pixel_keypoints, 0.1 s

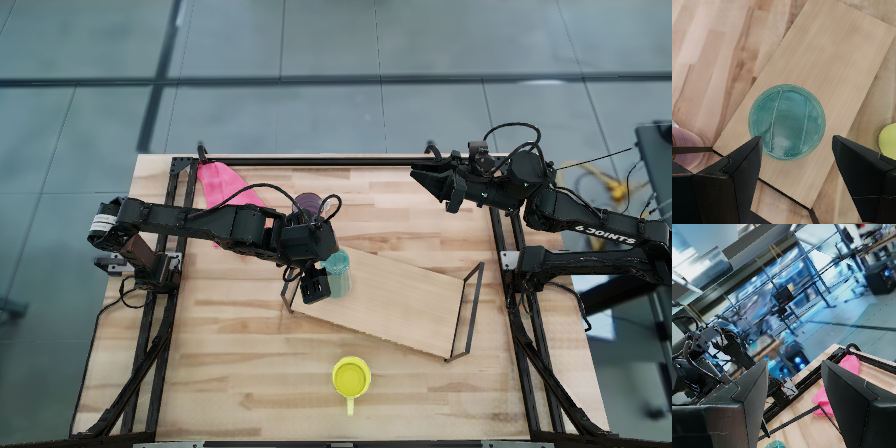R 155 -101 779, -96 -29 7, 20 -48 85, 36. L -25 80 853, 50 23 84, 25 89 -39, 49. Camera 1038, 0 -42 -91

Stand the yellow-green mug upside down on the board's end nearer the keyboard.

R641448500580431497581413503 L453555459492591462488551457
